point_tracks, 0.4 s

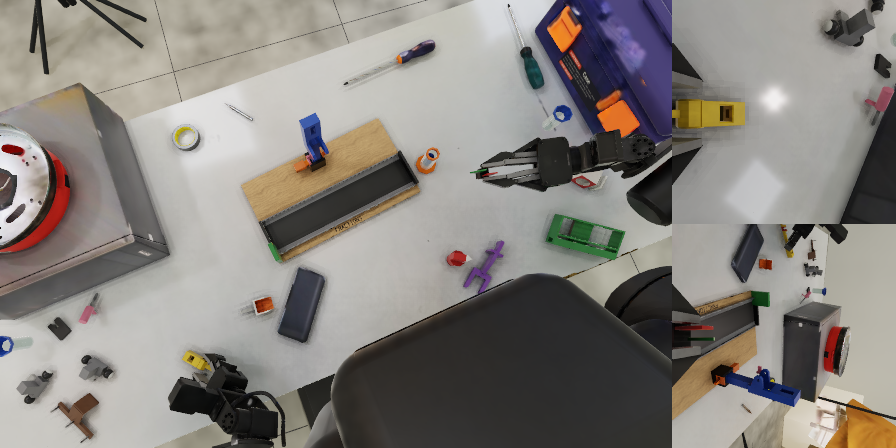R 278 -93 689, -95 11 29, -11 -99 2, 18. L -281 311 826, -63 -18 76, 46 -87 17, 37. Camera 893, 0 -19 -98
0: (565.7, 161.4, 0.654)
1: (491.9, 182.6, 0.688)
2: (489.3, 161.8, 0.689)
10: (228.7, 397.4, 0.735)
11: (212.3, 355.8, 0.831)
12: (198.8, 380.5, 0.821)

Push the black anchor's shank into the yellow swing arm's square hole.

0: (565.8, 161.1, 0.653)
1: (491.3, 177.5, 0.688)
2: (490.0, 166.5, 0.689)
10: (227.6, 396.1, 0.738)
11: (207.1, 362.7, 0.830)
12: (202.3, 371.3, 0.827)
